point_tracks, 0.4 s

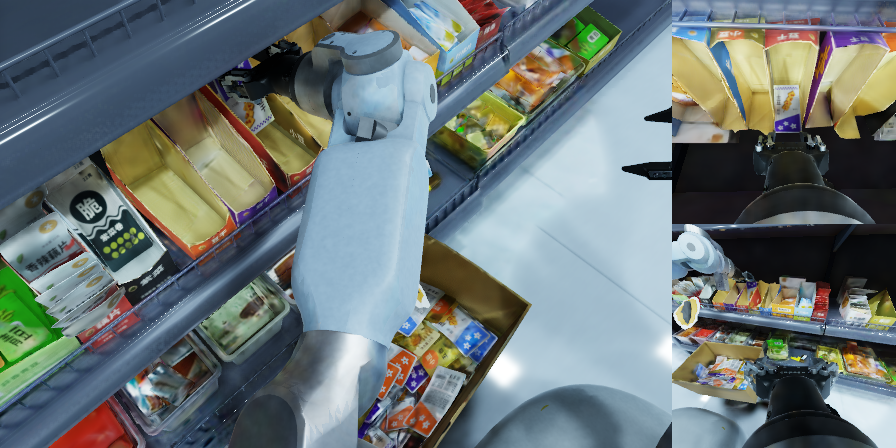R 407 -111 739, -68 -6 73, 53 -72 45, 103. L -142 -220 739, -65 -32 69, -70 60 -38, 57. Camera 1179, 0 -53 -85
0: (740.6, 137.7, 0.652)
1: (619.5, 173.5, 0.711)
2: (645.4, 114.7, 0.766)
10: (283.5, 75.0, 0.657)
11: (210.1, 77.6, 0.724)
12: (253.7, 50.1, 0.754)

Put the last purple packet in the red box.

10: (281.1, 77.3, 0.658)
11: (209.7, 79.4, 0.727)
12: (249.8, 53.5, 0.755)
